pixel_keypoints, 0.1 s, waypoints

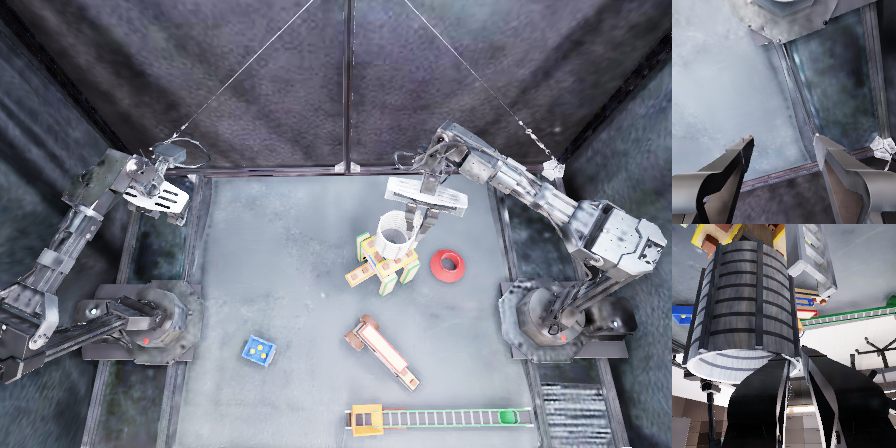R 158 22 837, -13 78 61, 96 24 -11, 5. L -368 -14 908, 2 40 92, -94 -30 15, 55. Camera 1056, -2 -40 -92

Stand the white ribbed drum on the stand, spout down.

R593443497574516497584520497 L310452500318482501350499500
